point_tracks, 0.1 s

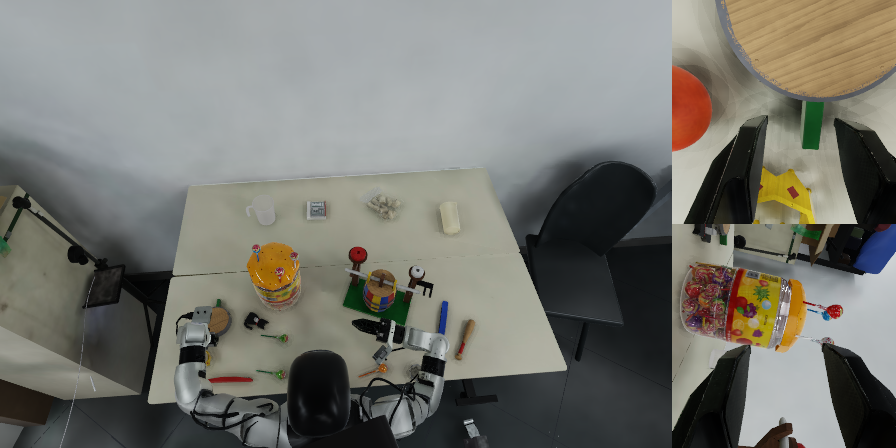R 56 276 1037, -97 -21 13, -4 -38 -92, 38. L -385 357 1142, 0 35 94, 100 -1 0, 37. Camera 1159, 0 -57 -82
0: (399.2, 334.2, 1.022)
1: (356.1, 325.1, 1.064)
2: (356.3, 322.2, 1.010)
10: (196.0, 338.5, 1.030)
11: (219.1, 340.9, 1.142)
12: (200.4, 341.1, 1.142)

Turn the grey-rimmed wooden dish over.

0: (399.1, 334.2, 1.022)
1: (356.1, 325.1, 1.064)
2: (356.2, 322.2, 1.010)
10: (197.4, 338.7, 1.033)
11: (220.4, 341.1, 1.145)
12: (202.2, 341.3, 1.145)
